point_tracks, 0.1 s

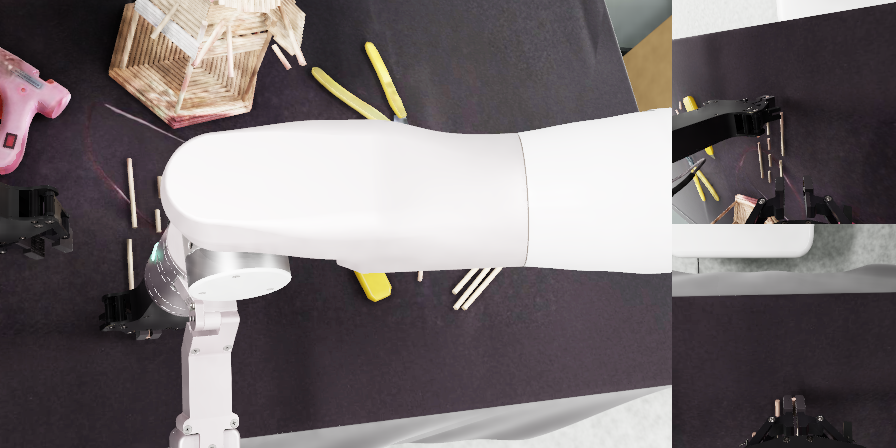R -160 87 689, -39 36 85, -91 2 -42, 3. L -224 12 622, 27 29 92, -95 22 21, 18. Camera 709, 32 -36 -87
0: (180.2, 284.4, 0.587)
1: (162.1, 325.4, 0.694)
2: (134.8, 327.4, 0.684)
10: (-68.2, 187.9, 0.512)
11: (23.6, 245.2, 0.626)
12: (66.6, 234.9, 0.618)

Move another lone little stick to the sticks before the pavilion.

0: (165.9, 292.5, 0.594)
1: (148.5, 332.4, 0.700)
2: (124.9, 333.2, 0.692)
10: (-67.8, 188.2, 0.512)
11: (23.5, 245.6, 0.626)
12: (67.3, 235.0, 0.618)
